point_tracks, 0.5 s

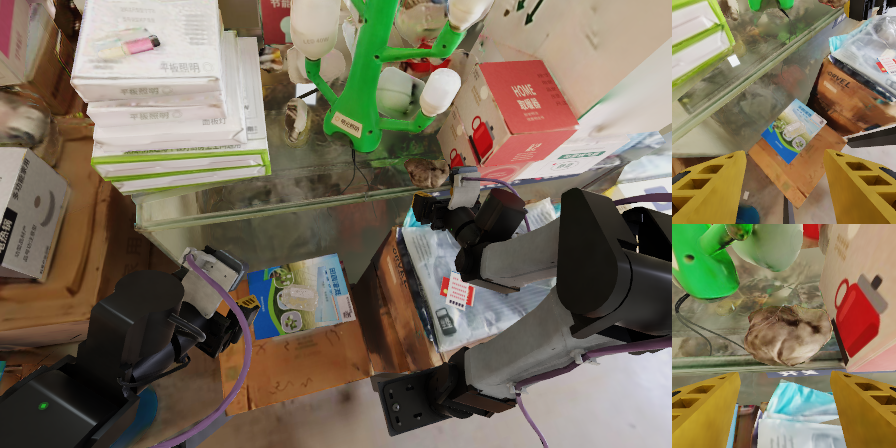R 220 -65 710, -21 -61 77, 98 -12 18, 71. L -158 96 488, 30 -28 91, 84 52 -12, 61. Camera 615, 12 -40 -91
0: (465.7, 227.9, 0.618)
1: (417.6, 196.0, 0.701)
2: (456.3, 191.9, 0.718)
10: (168.2, 335.7, 0.379)
11: (252.2, 303.4, 0.483)
12: (208.6, 273.6, 0.493)

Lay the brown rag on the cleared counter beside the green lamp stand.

0: (455.9, 211.2, 0.635)
1: (412.1, 180.6, 0.720)
2: (450.4, 178.3, 0.735)
10: (168.3, 335.9, 0.379)
11: (252.3, 303.6, 0.483)
12: (208.5, 273.7, 0.493)
